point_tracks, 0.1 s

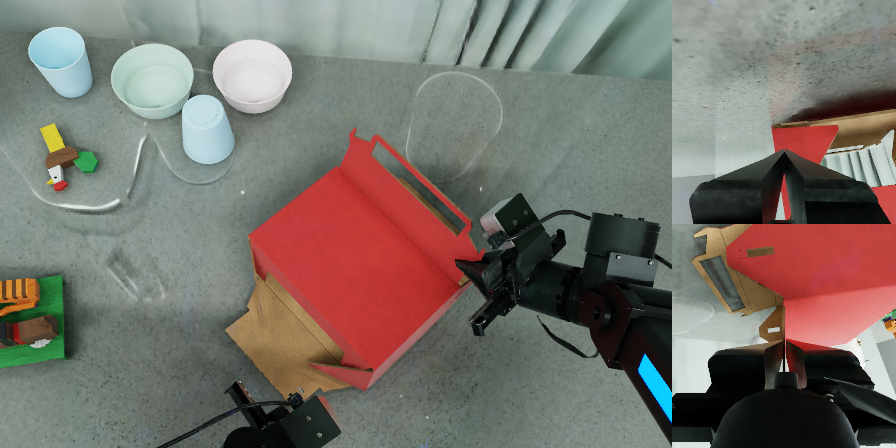R 154 49 747, -65 -18 74, -70 53 -48, 3. L -28 237 767, 53 -21 82, -58 -80 17, 0. Camera 853, 8 -40 -91
0: (557.2, 290.7, 0.658)
1: (471.2, 259.5, 0.753)
2: (459.9, 270.0, 0.742)
10: (250.3, 470.3, 0.668)
11: (308.4, 410.6, 0.768)
12: (317.8, 424.5, 0.765)

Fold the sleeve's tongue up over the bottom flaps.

0: (557.1, 290.7, 0.659)
1: (470.4, 260.1, 0.752)
2: (460.4, 269.5, 0.742)
10: (250.9, 468.4, 0.674)
11: (308.4, 408.8, 0.774)
12: (317.8, 422.5, 0.771)
